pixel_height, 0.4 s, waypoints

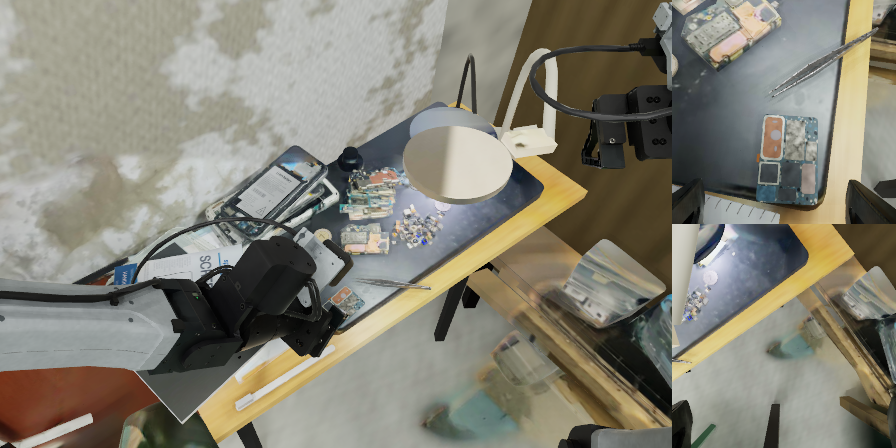R 313 354 378, 0 88 48, 100 -1 2, 98. L -20 592 339, 47 69 55, 73 4 -68, 70. Camera 658, 0 78 62, 100 0 0

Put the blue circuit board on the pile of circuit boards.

L339309022501502500499
